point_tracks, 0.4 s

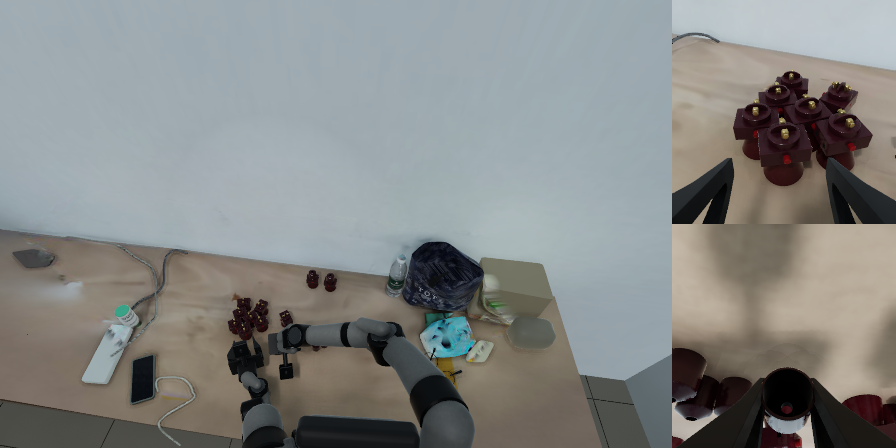R -173 416 1237, -8 38 92, -99 9 -12, 28. L -308 396 1202, -29 -56 78, 96 -21 20, 59. Camera 1240, 1 -67 -74
0: (283.8, 341.7, 1.127)
1: (292.8, 343.6, 1.240)
2: (278.8, 345.4, 1.234)
10: (247.6, 373.6, 1.109)
11: (255.9, 338.7, 1.210)
12: (232.3, 345.1, 1.194)

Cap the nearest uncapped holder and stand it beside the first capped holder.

0: (285.0, 341.1, 1.124)
1: (291.0, 343.1, 1.236)
2: (285.1, 343.8, 1.234)
10: (247.6, 373.6, 1.109)
11: (256.1, 338.6, 1.210)
12: (232.1, 345.1, 1.194)
